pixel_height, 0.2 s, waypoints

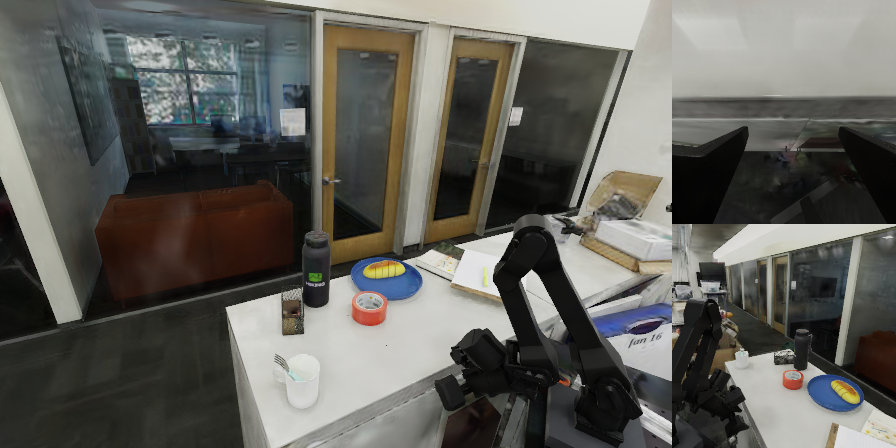R 297 649 566, -31 76 57, 89 2 46, 85. Camera 622, 1 39 92, 100 -3 0

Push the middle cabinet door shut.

R460352065499500499501
